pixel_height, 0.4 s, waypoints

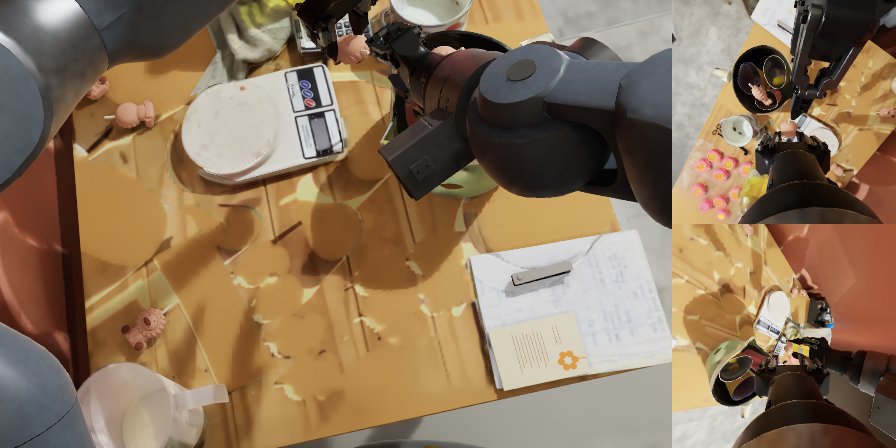R -29 616 396, -38 67 63, -45 -73 50, 45. L -75 671 454, -5 100 7, -74 1 -68, 36. Camera 856, -12 94 33, 99 13 0

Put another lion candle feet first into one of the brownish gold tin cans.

R383060240500500500501 L349045186500500500489
